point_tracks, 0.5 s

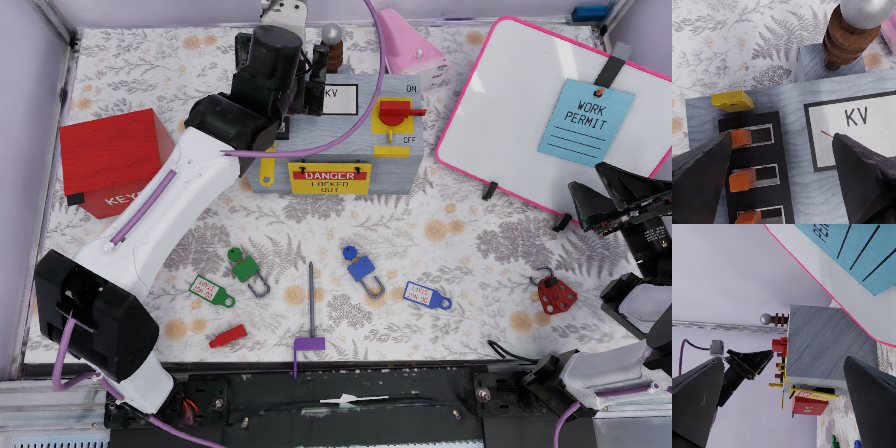R 401 -72 773, -32 -92 23, 3 23 97, 87. L -74 -222 772, 12 -61 78, 99 15 -3, 69. Camera 893, 0 -31 -95
0: (627.6, 249.5, 0.745)
1: (610.1, 166.0, 0.721)
2: (577.7, 188.3, 0.825)
10: (271.2, 115.7, 0.678)
11: (316.5, 85.9, 0.770)
12: (260.1, 77.6, 0.773)

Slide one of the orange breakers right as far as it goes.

0: (627.8, 249.7, 0.744)
1: (610.7, 166.5, 0.716)
2: (579.1, 186.8, 0.821)
10: (270.0, 109.7, 0.681)
11: (308.0, 77.1, 0.775)
12: (251.1, 76.2, 0.776)
